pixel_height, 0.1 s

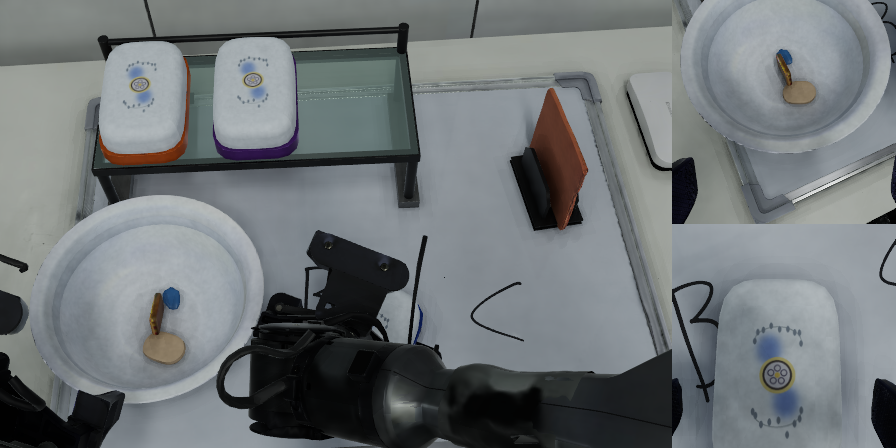R 14 652 274, 20 87 46, 92 0 -39, 99. L -217 550 202, 19 83 52, 94 0 -33, 100. Camera 729, -1 85 52, 100 1 0

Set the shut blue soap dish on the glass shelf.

R359350062500500500501 L045384179500500500501
